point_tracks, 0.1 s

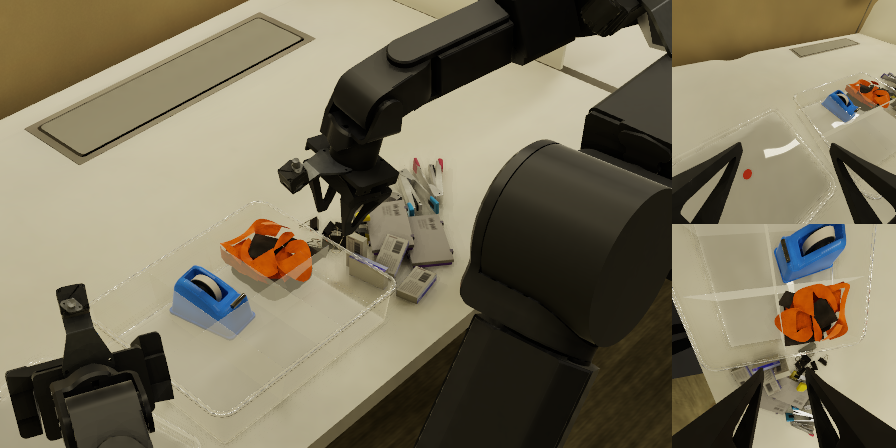R 1 -11 1340, -21 76 61, -63 -58 51, 47. L -251 143 1095, -33 -15 93, 93 -23 29, 99. Camera 949, -1 -77 -63
0: (358.6, 135.3, 1.267)
1: (354.2, 231.3, 1.322)
2: (319.5, 199.6, 1.357)
10: (99.2, 404.0, 0.983)
11: (142.7, 351.3, 1.112)
12: (23.8, 383.8, 1.077)

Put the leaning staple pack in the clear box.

0: (374.5, 126.0, 1.275)
1: (375.8, 220.1, 1.335)
2: (335.4, 192.4, 1.364)
10: (99.3, 404.0, 0.983)
11: (142.6, 351.4, 1.112)
12: (23.7, 383.8, 1.077)
